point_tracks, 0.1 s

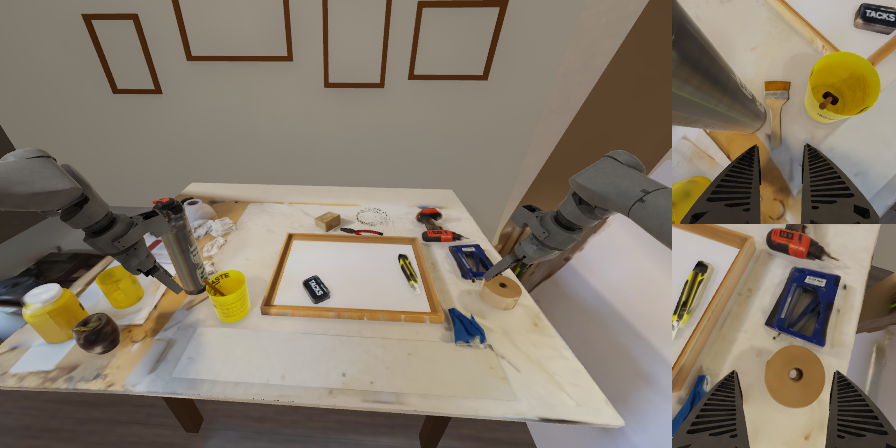R 496 142 795, -8 62 78, 96 -17 24, 119. L -445 159 735, 15 66 73, 75 41 -52, 57. Base. Camera 661, 0 -84 -54
0: (531.8, 250.2, 0.701)
1: (485.8, 277.7, 0.778)
2: (524.0, 267.4, 0.811)
10: (142.1, 257.3, 0.647)
11: (178.5, 290.1, 0.715)
12: (166.1, 275.3, 0.756)
base: (0.000, 0.000, 0.000)

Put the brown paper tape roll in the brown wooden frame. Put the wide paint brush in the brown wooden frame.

0: (534.5, 249.8, 0.699)
1: (488.0, 277.4, 0.776)
2: (526.6, 267.0, 0.810)
10: (142.0, 261.3, 0.655)
11: (178.2, 293.3, 0.723)
12: (165.9, 278.6, 0.763)
